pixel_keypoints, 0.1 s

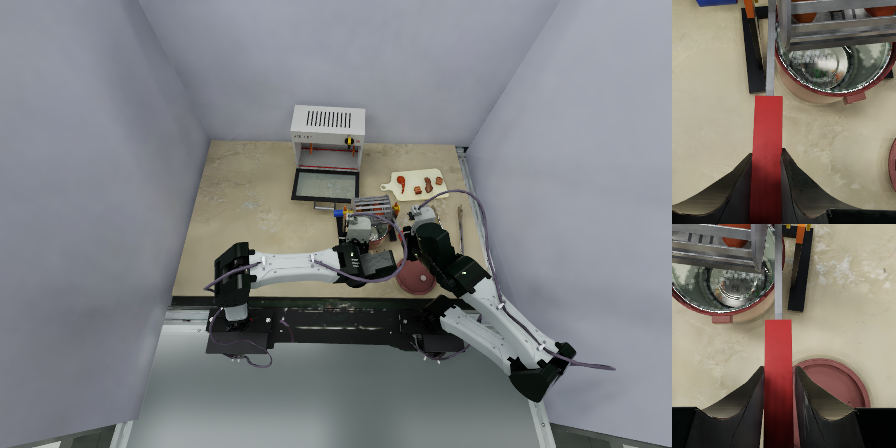R 214 53 876, -21 -42 88, 97 -20 13, 18. L 49 73 869, 1 -45 89, 100 3 1, 18. Camera 979, 2 -47 -88

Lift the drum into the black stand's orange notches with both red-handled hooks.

R587561524566533524572531521 L516575518517542518511541518
